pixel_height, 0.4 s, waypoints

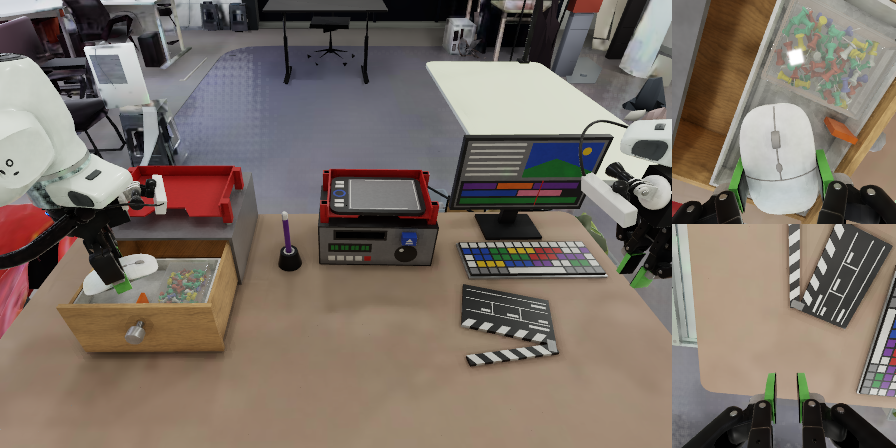R 417 396 388, -1 100 0, -15 0 99, 22. L -354 469 457, 5 100 4, 51 0 -86, 60. Camera 598, 0 62 78, 100 0 0

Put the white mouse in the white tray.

R623280189500500500512 L124282111501501499460
